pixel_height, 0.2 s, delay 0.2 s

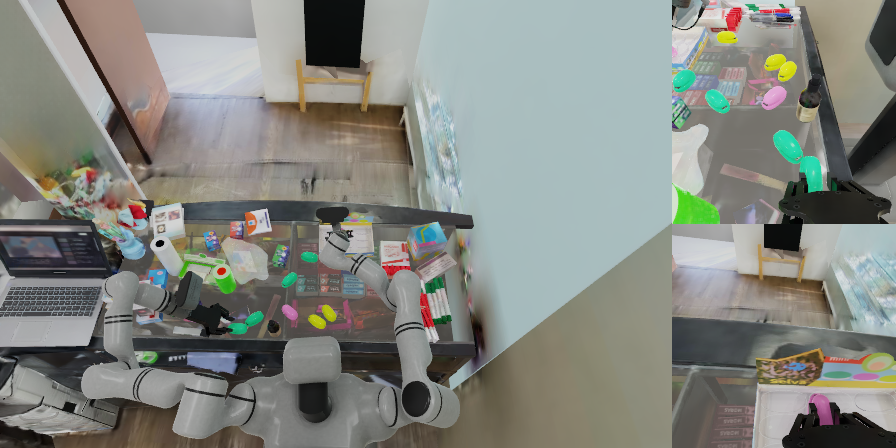R 46 1120 741, 7 76 65, 99 -11 3, 19. L -291 1108 400, 64 77 0, 0 0 -100, 30. Camera 1156, 2 82 57, 100 -3 0

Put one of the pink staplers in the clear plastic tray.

R341232038501500501511 L231325043500504500512
